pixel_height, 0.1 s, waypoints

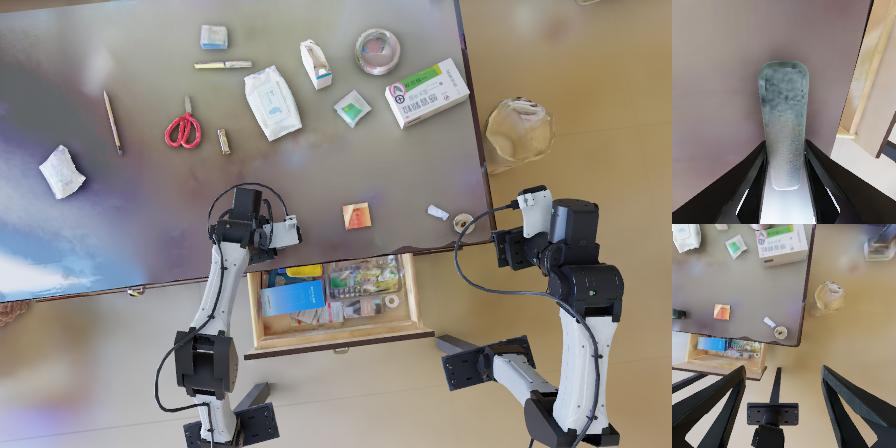R 333 929 114, -11 90 43, 97 0 26, 81. L -164 1203 118, 16 99 3, 25 -1 -97, 40. Camera 1233, 0 99 13, 100 0 0

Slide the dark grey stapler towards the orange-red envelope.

R502226266495485496459 L267242030500500500515
